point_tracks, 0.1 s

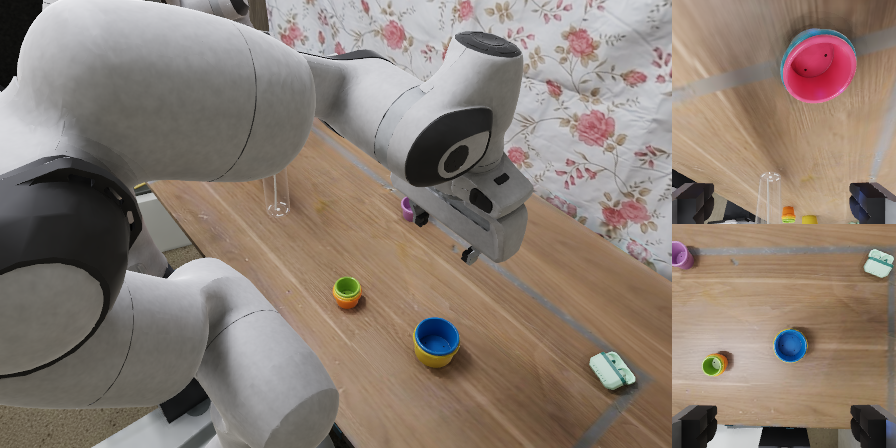R 151 17 740, -1 71 70, 63 55 -55, 78. L -206 -319 1316, 25 97 8, 94 -26 24, 78. Camera 837, 0 -71 -70
0: (460.1, 168.3, 0.655)
1: (419.5, 216.7, 0.767)
2: (471.8, 256.5, 0.713)
10: (240.2, 47.2, 1.307)
11: (272.1, 91.3, 1.328)
12: (233.6, 99.3, 1.305)

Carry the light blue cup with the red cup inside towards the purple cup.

10: (237.1, 54.4, 1.370)
11: (272.2, 92.1, 1.386)
12: (237.3, 102.4, 1.350)
